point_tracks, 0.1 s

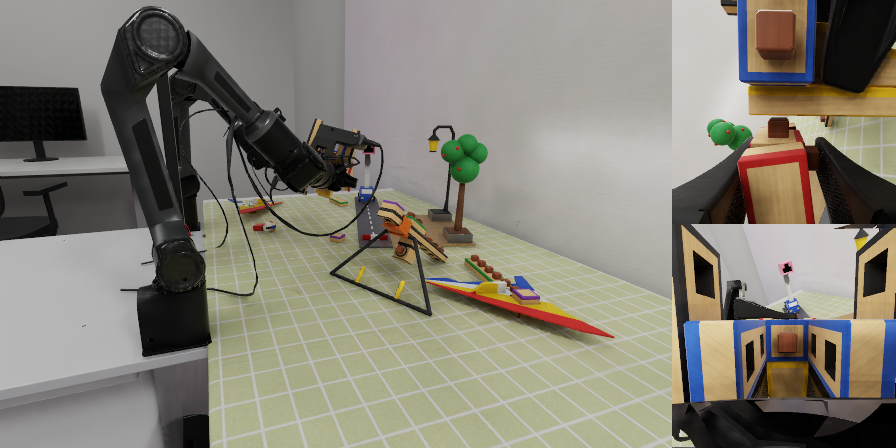R -15 -108 815, 17 -8 98, 94 30 -14, 31. L 2 -124 876, 89 25 -39, -32 94 -13, 42. Camera 319, 1 -96 -28
0: (317.0, 171.6, 0.697)
1: (318.4, 171.4, 0.819)
2: (340.4, 177.9, 0.811)
10: (293.8, 161.8, 0.923)
11: (332.6, 183.5, 0.872)
12: (341.2, 159.1, 0.880)

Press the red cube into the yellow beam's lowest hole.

0: (317.0, 171.6, 0.697)
1: (325.0, 173.3, 0.817)
2: (333.7, 175.9, 0.814)
10: (293.1, 161.1, 0.917)
11: (335.1, 174.3, 0.868)
12: (337.9, 166.4, 0.871)
